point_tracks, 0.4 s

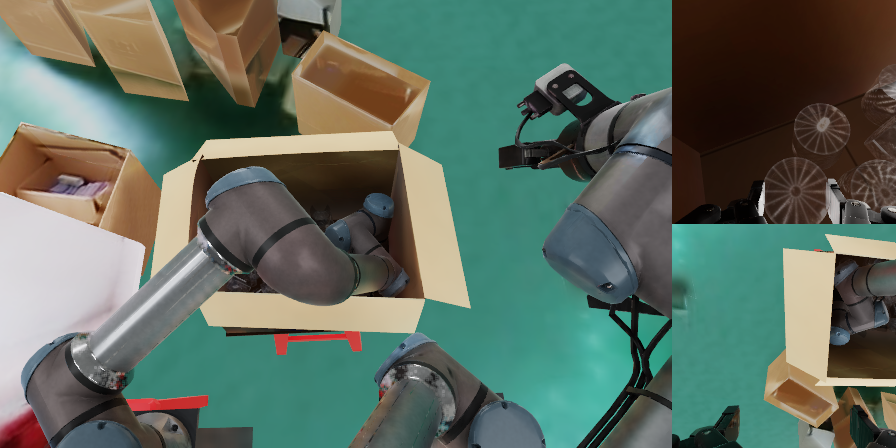R 286 -93 631, -3 -6 100, -100 5 -2, 87. L 76 193 1289, -10 78 61, -94 -27 19, 52. Camera 1312, 0 -41 -91
0: (589.0, 149.3, 0.511)
1: (576.3, 156.3, 0.632)
2: (501.0, 160.1, 0.629)
10: (368.4, 260.6, 1.215)
11: (350.5, 287.3, 1.296)
12: (374.3, 294.9, 1.282)

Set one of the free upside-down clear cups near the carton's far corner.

10: (366.1, 252.5, 1.208)
11: (365.0, 284.4, 1.282)
12: (376.2, 283.1, 1.279)
